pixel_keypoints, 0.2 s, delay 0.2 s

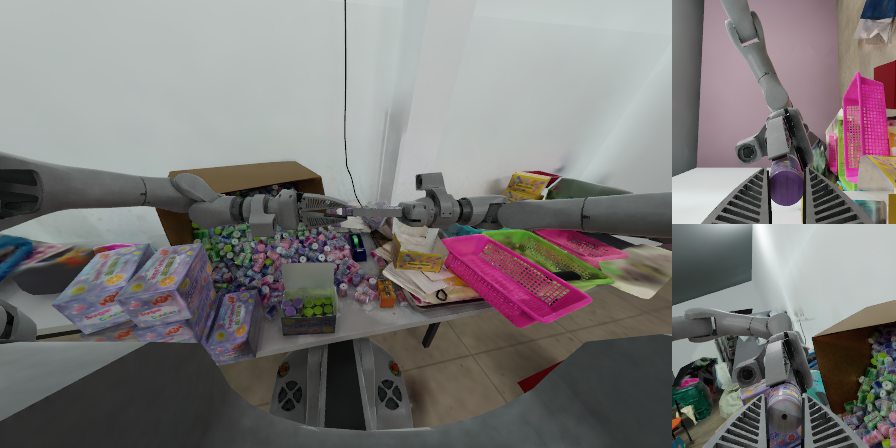R 57 -33 478, -100 0 -1, -1 -18 98, 28. L 15 -32 477, 100 1 -2, 0 87 50, 27. Base. Camera 603, 0 -86 -50

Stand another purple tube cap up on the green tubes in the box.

R569480500523483484521479515 L459480500506490496506469504 B500500500
